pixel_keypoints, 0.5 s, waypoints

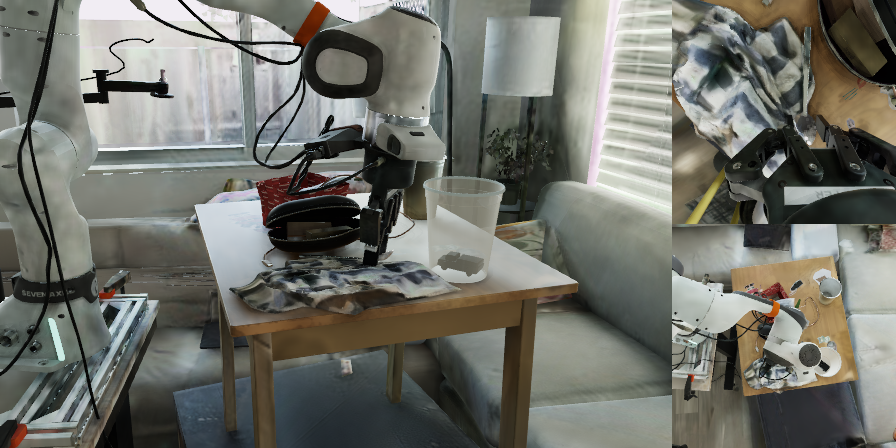R 59 44 899, -12 92 36, 36 -30 88, 37. Camera 327, 0 -96 -29

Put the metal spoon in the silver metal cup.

R551428503537544519540537483
